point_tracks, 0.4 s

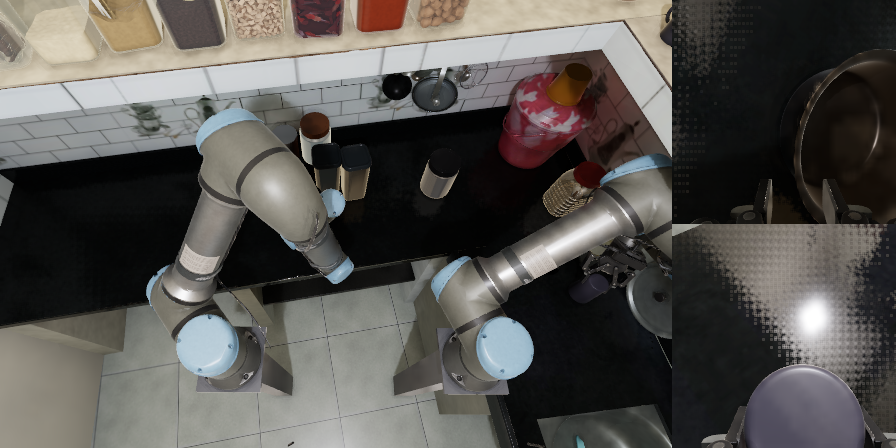R 858 205 1233, -32 83 45, -86 -45 22, 67. L -73 -16 1286, -22 13 97, -51 -86 0, 36. Camera 1276, 0 -46 -89
0: (617.2, 257.0, 1.178)
1: (606.9, 291.9, 1.223)
2: (580.2, 279.2, 1.243)
10: (321.3, 213.8, 1.170)
11: (310.9, 212.4, 1.286)
12: (319.2, 226.4, 1.286)

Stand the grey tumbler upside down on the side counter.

0: (617.9, 256.5, 1.176)
1: (610.7, 293.1, 1.219)
2: (577.7, 277.4, 1.243)
10: (318.8, 214.4, 1.189)
11: (308.8, 213.0, 1.305)
12: (316.9, 226.7, 1.305)
